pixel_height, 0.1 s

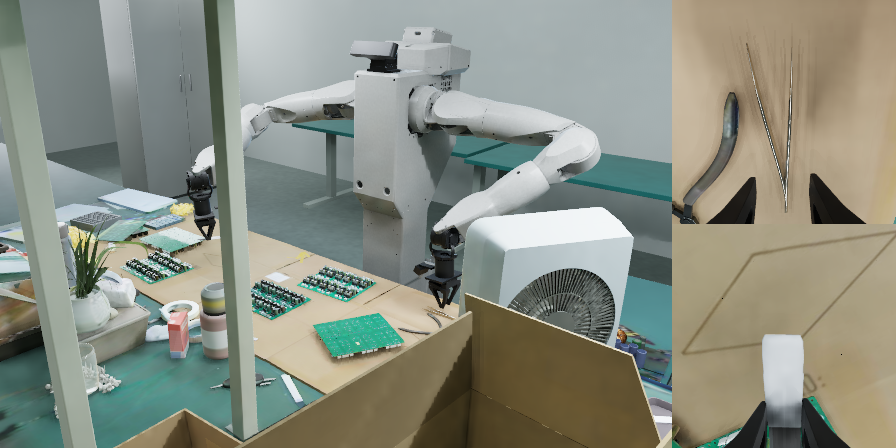R -461 769 1979, 8 100 3, 32 0 -95, 19. L 327 831 1586, 6 100 -6, 74 0 67, 30. Camera 876, 0 34 94, 100 0 0

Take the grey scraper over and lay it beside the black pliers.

R208236107500500500481 L443299057500500501501
